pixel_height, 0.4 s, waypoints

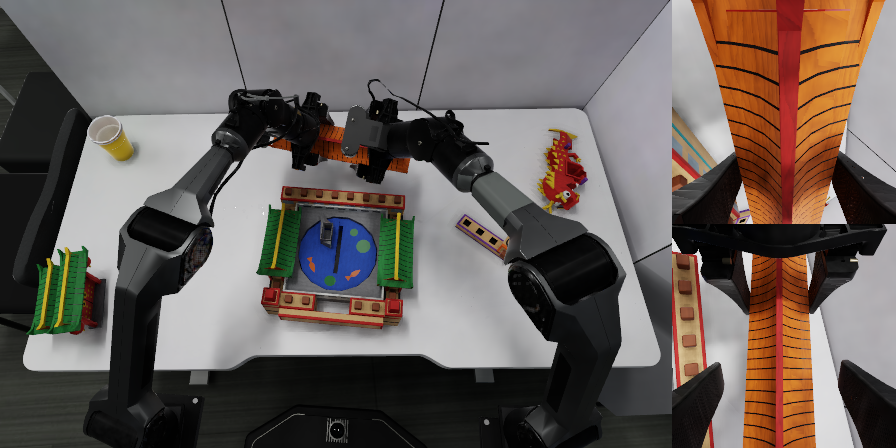R 36 674 480, -44 75 50, 21 -45 87, 85. L -39 725 525, 43 84 32, 22 -44 87, 66. Camera 852, -2 91 42, 100 2 0

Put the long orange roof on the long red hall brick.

R362143178500500500501 L323139130501500500460
